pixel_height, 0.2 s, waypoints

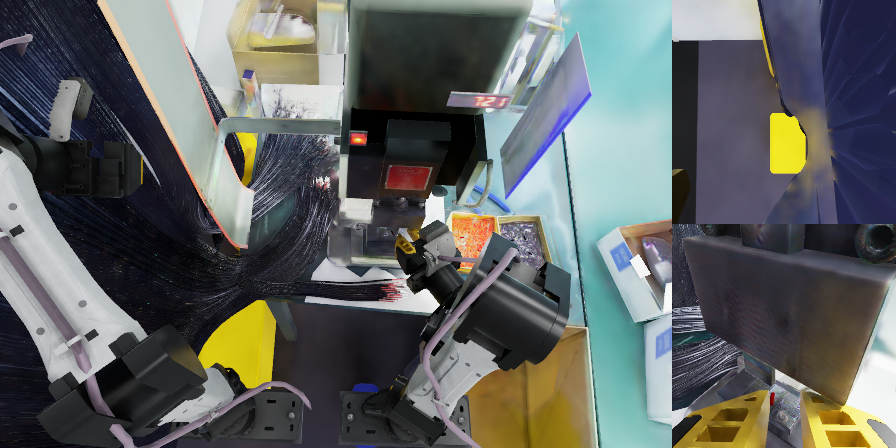R 122 767 317, -50 18 84, 86 -2 52, 15. L -314 513 308, 2 88 47, 100 1 -5, 94. Camera 898, 0 91 41, 100 0 0

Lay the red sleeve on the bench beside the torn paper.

R403243122496499503499 L088167385500500500500
